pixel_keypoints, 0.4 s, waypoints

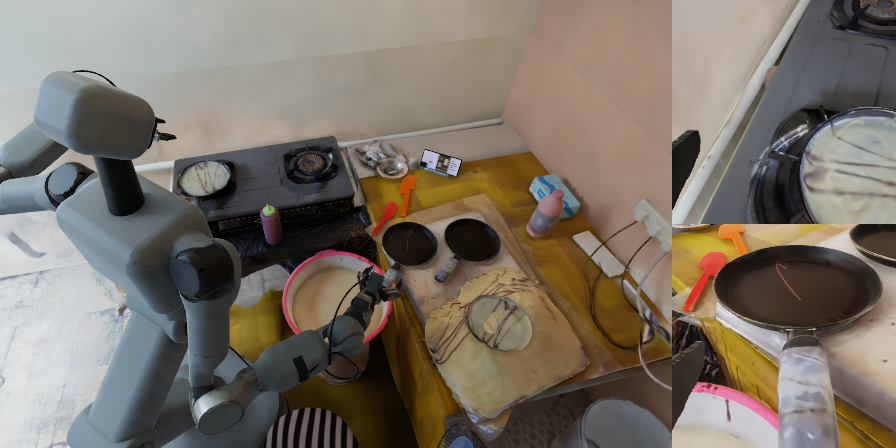R 163 154 1296, 48 -43 77, 86 38 -33, 99. L -583 -332 1453, 67 0 75, 57 64 -52, 100. Camera 1196, -1 -65 -76

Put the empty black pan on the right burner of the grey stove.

R543596538546559532568574543
